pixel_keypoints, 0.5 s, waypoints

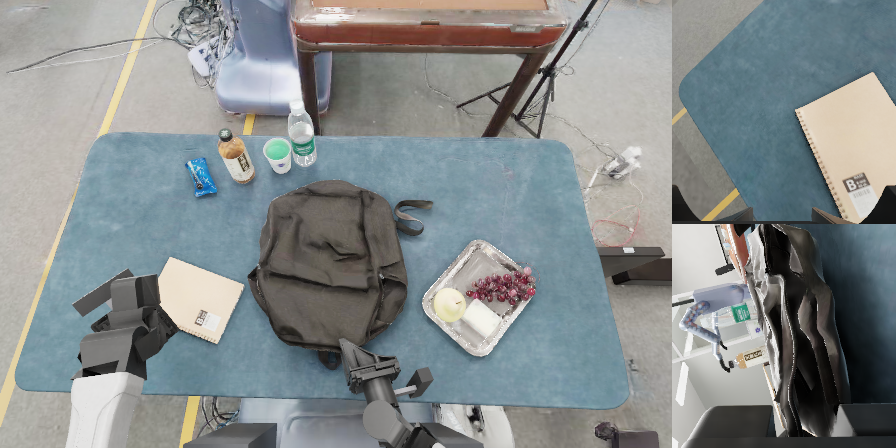R 14 255 754, -25 -72 65, -10 69 72, 9. L -367 228 702, -55 11 83, 66 -55 51, 50. Camera 885, -1 -39 -92

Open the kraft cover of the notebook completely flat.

R523769500507678505506684496 L323687511330654507301690512
